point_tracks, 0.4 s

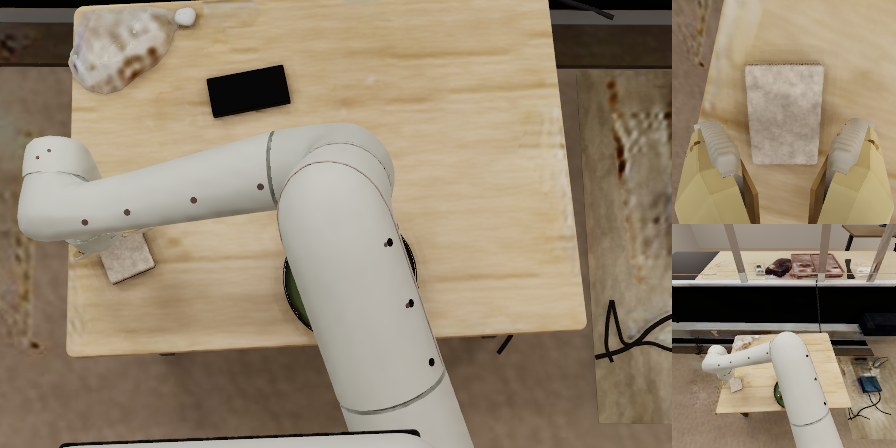R -329 22 1343, 0 25 97, 92 -39 10, 101. Camera 1355, 0 -25 -97
0: (93.8, 218.3, 1.227)
1: (76.3, 254.8, 1.337)
2: (153.0, 223.0, 1.349)

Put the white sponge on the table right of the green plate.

0: (99.1, 223.3, 1.251)
1: (81.2, 259.0, 1.361)
2: (157.2, 227.6, 1.373)
